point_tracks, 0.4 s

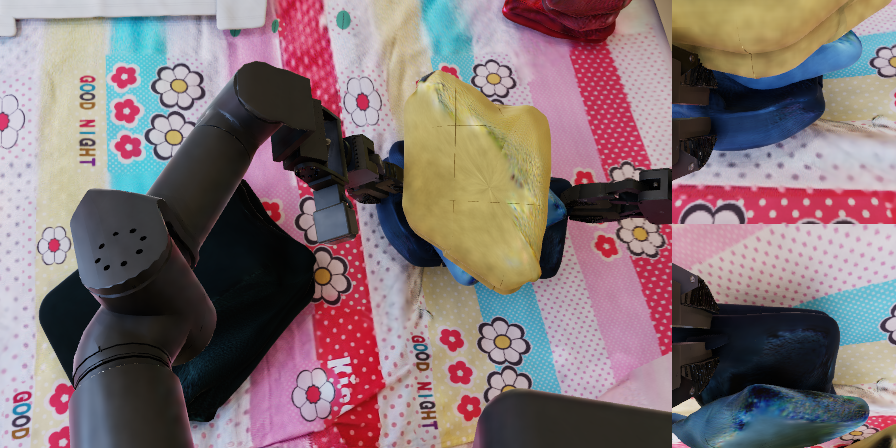R 387 -29 983, -75 9 66, -62 -43 -65, 12. L 86 -53 950, 52 24 82, -85 27 46, 11. Camera 899, 17 -35 -92
0: (649.2, 197.9, 0.904)
1: (573.4, 211.0, 0.994)
2: (566.2, 202.2, 0.973)
10: (352.3, 167.3, 0.851)
11: (381.2, 193.8, 0.957)
12: (398.6, 188.1, 0.942)

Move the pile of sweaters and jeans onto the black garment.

0: (651.9, 198.1, 0.903)
1: (574.6, 209.9, 0.989)
2: (570.1, 204.4, 0.976)
10: (359.9, 160.5, 0.835)
11: (391.8, 187.1, 0.938)
12: (403.1, 183.3, 0.929)
